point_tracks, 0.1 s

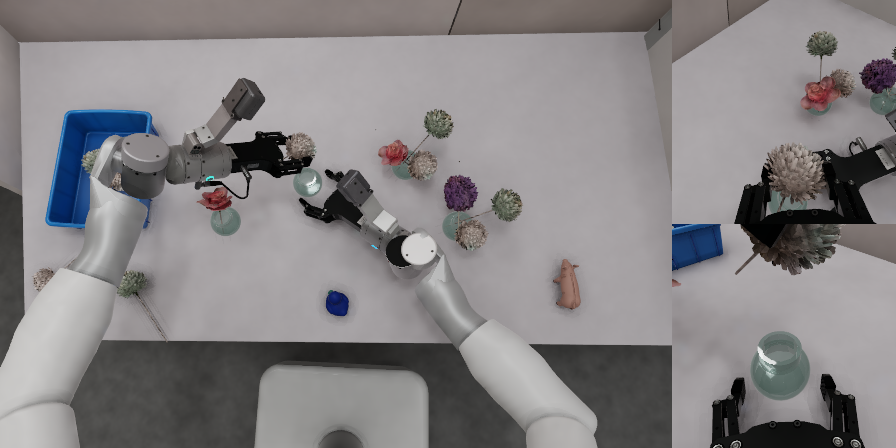R -37 -70 916, -71 -50 49, 65 -74 19, 72. L -67 -128 800, 78 -18 60, 51 75 -43, 47. Camera 895, 0 -25 -97
0: (361.8, 218.5, 0.857)
1: (302.4, 205.6, 0.908)
2: (332.4, 172.6, 0.925)
10: (235.1, 157.8, 0.728)
11: (306.7, 164.1, 0.785)
12: (288.7, 138.4, 0.814)

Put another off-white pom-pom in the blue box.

0: (370.4, 225.0, 0.845)
1: (310.1, 210.8, 0.897)
2: (341.4, 178.2, 0.916)
10: (214.5, 160.4, 0.722)
11: (282.5, 160.6, 0.791)
12: (271.8, 146.3, 0.807)
